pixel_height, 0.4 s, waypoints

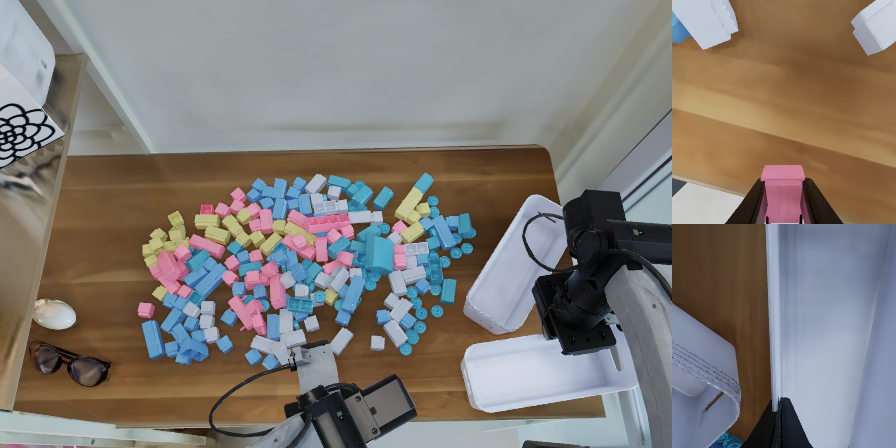R 294 729 153, 2 99 -13, 15 -14 -98, 1. L -30 824 66, -12 95 27, 96 3 29, 18. Camera 865, -1 92 40, 100 1 0

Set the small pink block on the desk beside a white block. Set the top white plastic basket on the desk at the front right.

R543346100500510501499 L340399038505503498487
